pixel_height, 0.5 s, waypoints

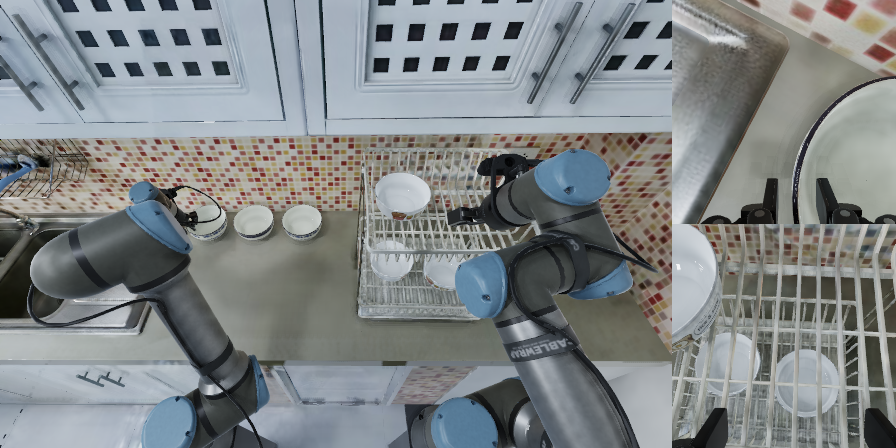R 298 556 452, -2 87 49, 100 1 3, 88. L -584 932 742, -2 94 33, 89 -13 43, 29. Camera 983, -2 78 63, 100 2 0

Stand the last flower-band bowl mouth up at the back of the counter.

L185226083501499500559
